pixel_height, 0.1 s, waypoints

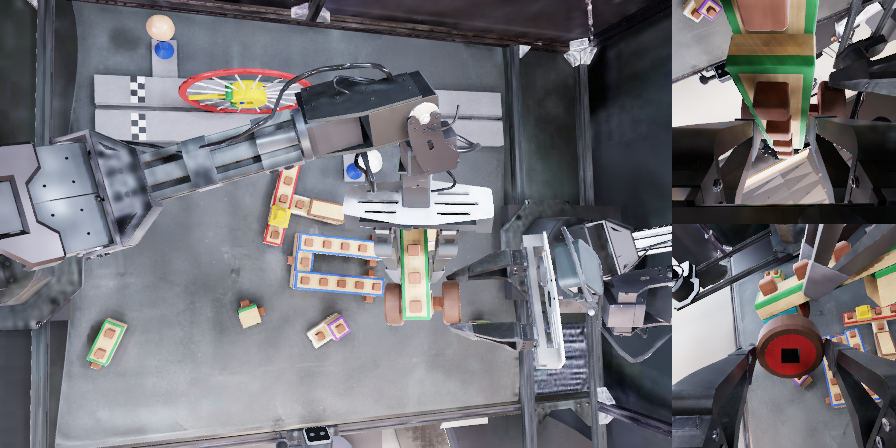R 300 538 -52, -87 49 -3, 17 35 92, 51. L 243 531 -16, 31 69 -66, 90 -44 -4, 31. Camera 870, 27 96 7, 96 -27 0

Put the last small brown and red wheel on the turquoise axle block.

R458303336499500501459 L415273339501501499469
